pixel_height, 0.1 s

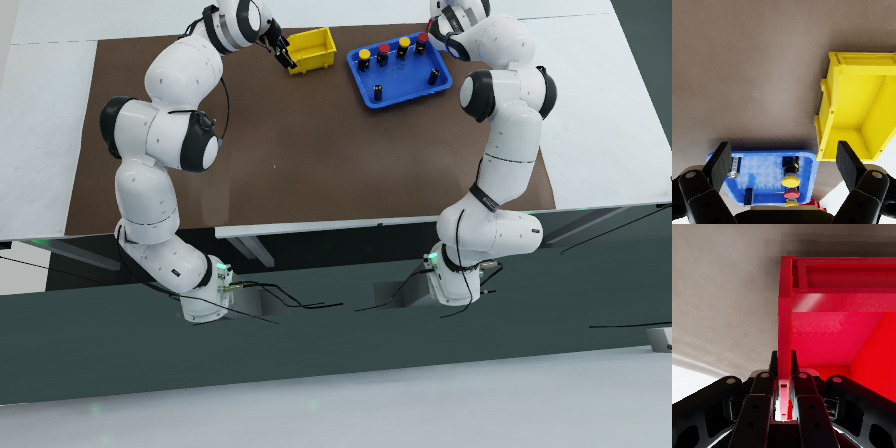R 460 1066 1112, 39 84 38, -70 0 71, 10. L -149 971 879, 41 90 13, -29 0 96, 87. Camera 1138, 0 95 30, 100 0 0

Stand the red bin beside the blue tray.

R462024061501500499490 L291057167500500500501
